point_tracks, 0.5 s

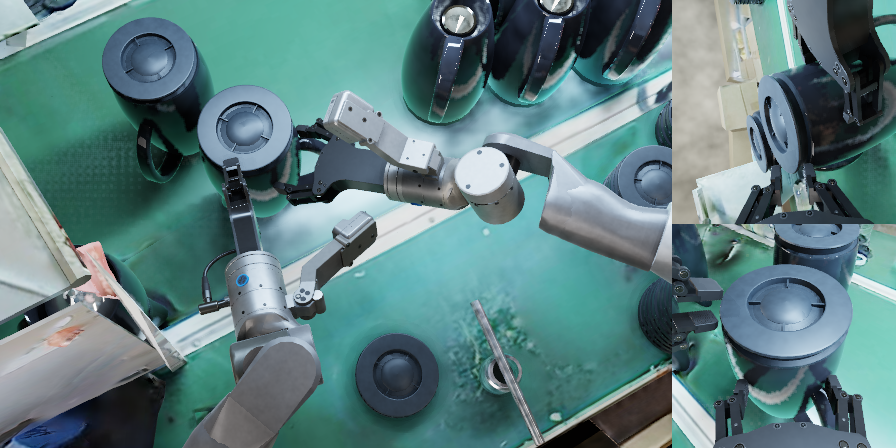R -52 -79 955, -85 -16 50, 33 -90 27, 72. L -116 -56 886, -23 -73 65, 9 65 76, 21. Camera 1087, 0 -29 -96
0: (379.6, 172.0, 0.895)
1: (280.9, 192.9, 0.943)
2: (306.8, 127.3, 0.968)
10: (251.2, 254.5, 0.808)
11: (238.1, 187.7, 0.902)
12: (231.2, 162.5, 0.871)

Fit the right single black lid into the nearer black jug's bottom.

0: (379.5, 171.9, 0.895)
1: (280.8, 192.9, 0.943)
2: (306.6, 127.3, 0.968)
10: (252.7, 256.0, 0.798)
11: (239.6, 186.9, 0.890)
12: (233.4, 164.8, 0.863)
